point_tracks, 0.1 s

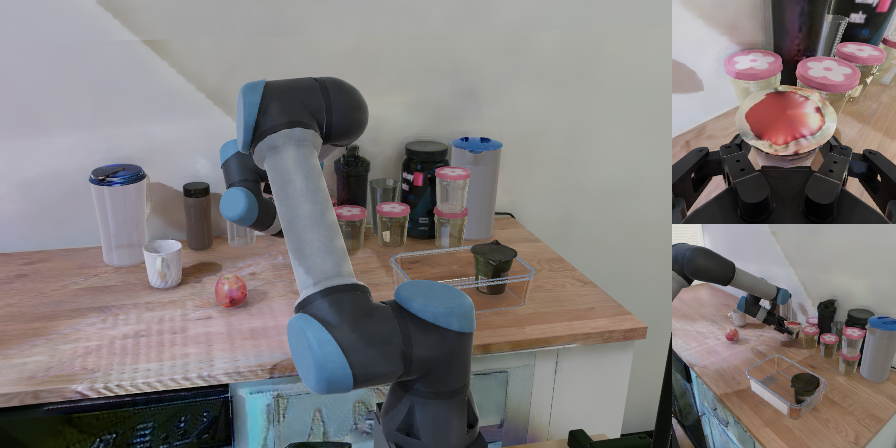R -67 17 1805, 49 19 85, 83 18 -52, 70. Camera 710, 0 -94 -35
0: (280.8, 221.3, 1.703)
1: (293.3, 227.6, 1.828)
2: (323.7, 234.7, 1.782)

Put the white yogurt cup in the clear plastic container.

0: (280.5, 218.6, 1.702)
1: (299.5, 226.1, 1.817)
2: (316.5, 230.2, 1.791)
